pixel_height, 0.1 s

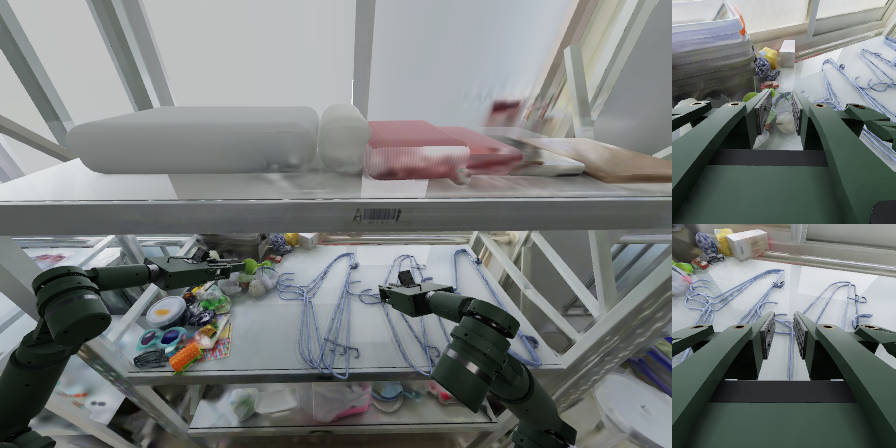R 143 496 427, -18 67 72, 97 0 24, 23. L -291 471 492, 40 57 72, 87 0 -49, 26. Base. Camera 622, 0 55 83, 100 0 0

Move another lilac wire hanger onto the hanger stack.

R390289120498503499502 L237265152500500500501 B500500500
